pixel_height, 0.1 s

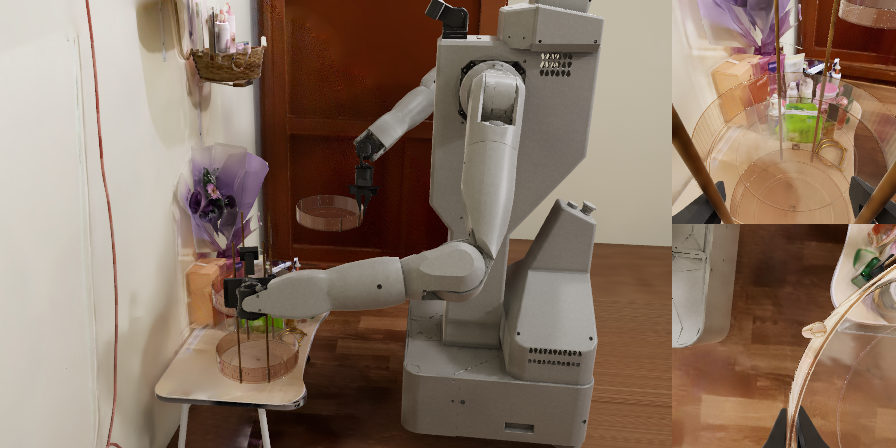R 85 712 2047, -5 93 -37, -100 -4 5, 6. L -206 692 1453, -14 29 95, 99 0 15, 76. Camera 1233, 0 34 94, 100 0 0

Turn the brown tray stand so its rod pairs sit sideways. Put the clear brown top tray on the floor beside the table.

R365220495499505500494 L248286542501504500495
